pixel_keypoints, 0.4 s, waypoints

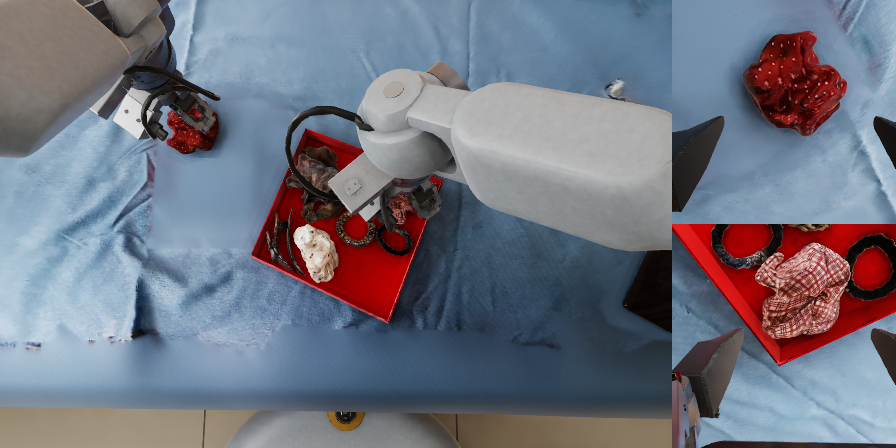R 98 -54 783, 11 12 99, -61 -77 16, 81. L -240 -173 833, -5 13 99, -81 -58 4, 96. Camera 856, -2 -19 -98

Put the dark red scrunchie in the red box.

R568417498589486498544404499 L338316584328325572385386572
